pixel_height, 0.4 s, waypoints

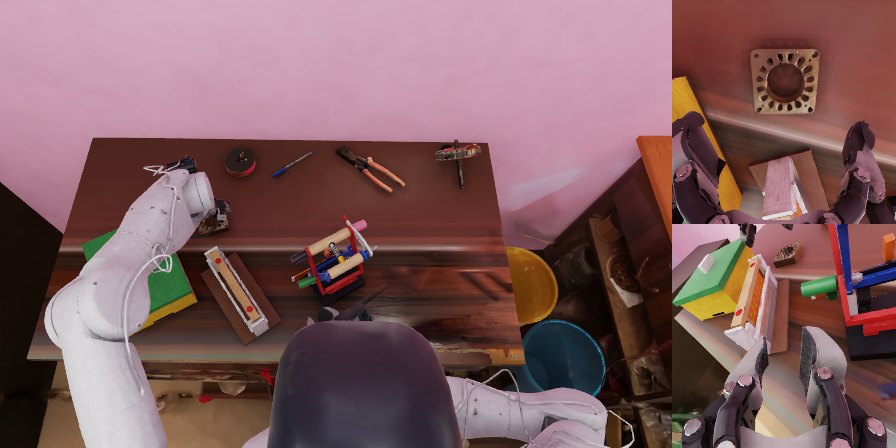R -31 985 262, -67 17 72, 71 41 57, 28. L -313 1025 532, -11 94 32, 95 0 31, 109. Camera 1111, 1 90 45, 100 -1 0

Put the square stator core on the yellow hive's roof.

R316318127500500500501 L213221008500501500501
